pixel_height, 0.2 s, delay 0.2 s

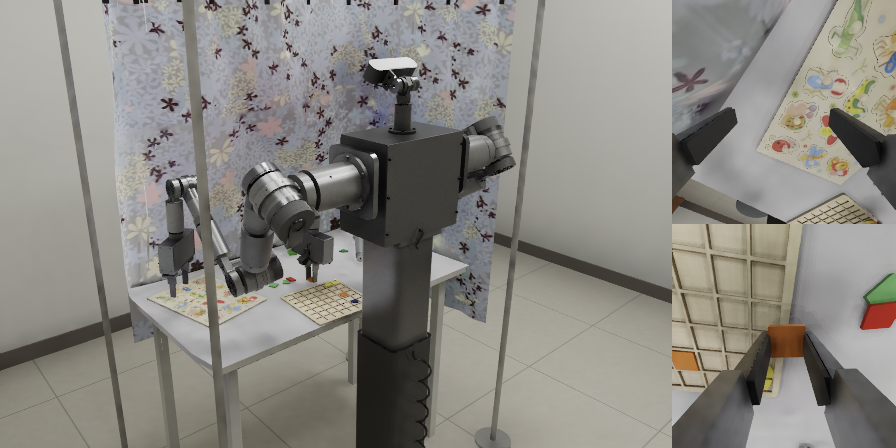R -80 826 1758, -3 100 0, -71 -2 71, 23. L -460 768 1569, -3 100 1, 16 0 99, 80. Camera 868, 0 34 94, 100 0 0

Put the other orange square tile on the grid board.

R337290030499512498489 L180286100500500500500
